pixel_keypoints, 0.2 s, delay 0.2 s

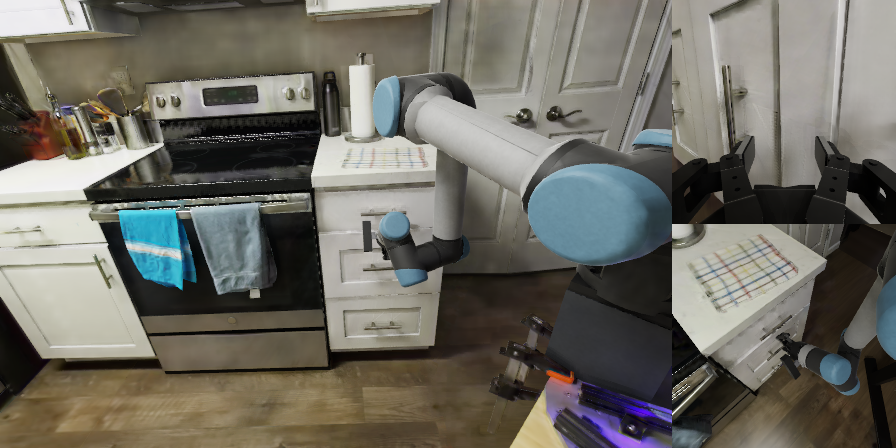R 165 64 1134, 5 21 98, -4 -98 21, 54. Camera 355, -6 -89 -46

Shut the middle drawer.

done
